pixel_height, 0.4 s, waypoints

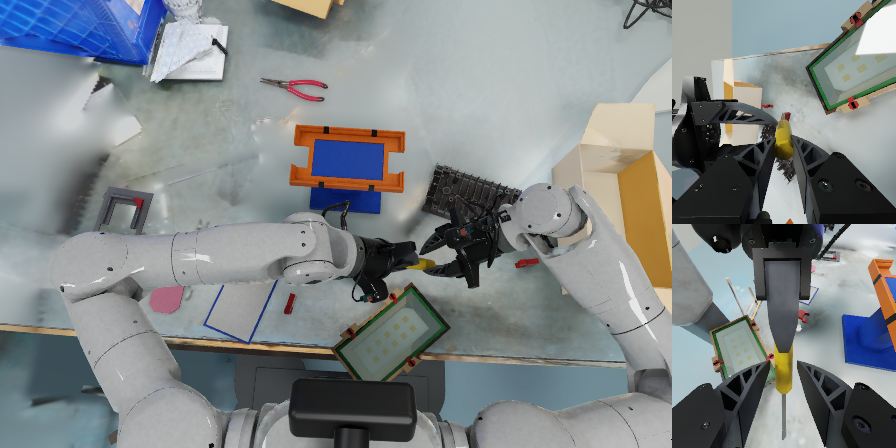R 181 858 202, -65 75 -14, -14 6 99, 33. L 145 853 198, 74 67 7, -66 74 -13, 22. Camera 1038, 0 95 31, 100 0 0

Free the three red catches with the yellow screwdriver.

R440256198501501500501 L412263186500500500478
